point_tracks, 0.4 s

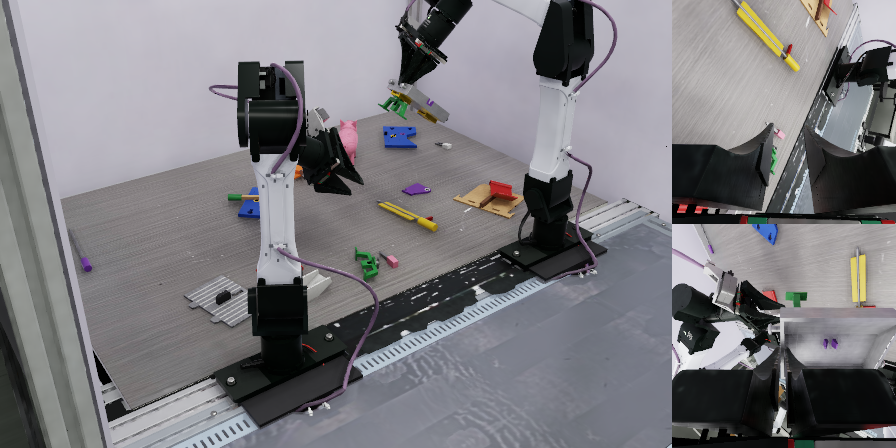R 134 -283 1398, -62 73 30, 75 42 51, 4. L 31 -78 1361, 73 24 64, 66 -51 -55, 34. Camera 745, 0 -86 -50
0: (443.6, 32.2, 1.362)
1: (399.3, 78.1, 1.392)
2: (407.8, 84.4, 1.404)
10: (305.1, 165.3, 1.284)
11: (361.6, 176.0, 1.346)
12: (342.6, 191.2, 1.376)

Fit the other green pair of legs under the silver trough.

0: (448.7, 30.1, 1.358)
1: (404.6, 76.3, 1.391)
2: (411.7, 81.7, 1.401)
10: (319.5, 178.2, 1.249)
11: (365.2, 200.2, 1.331)
12: (348.8, 224.1, 1.325)
